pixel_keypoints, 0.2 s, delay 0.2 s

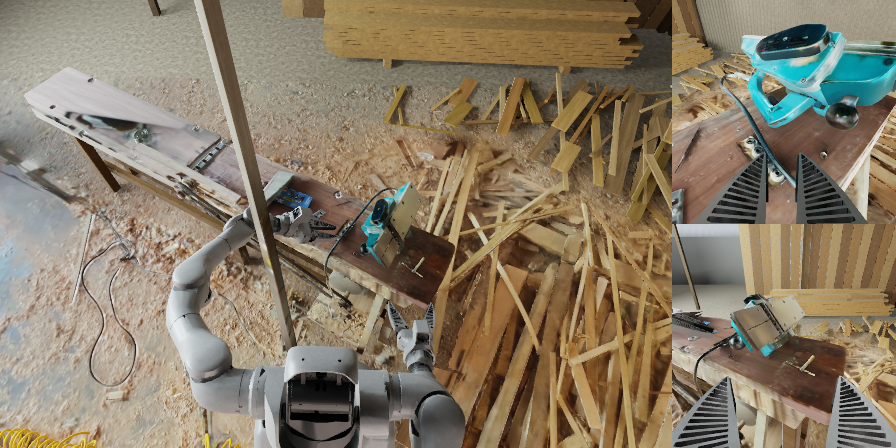R 234 257 1267, 3 -55 84, 100 5 -1, 119. L -9 33 1511, 81 13 57, 26 80 -54, 34. Camera 1346, 2 -55 -83

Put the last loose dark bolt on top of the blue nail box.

L479514495506535488505513493
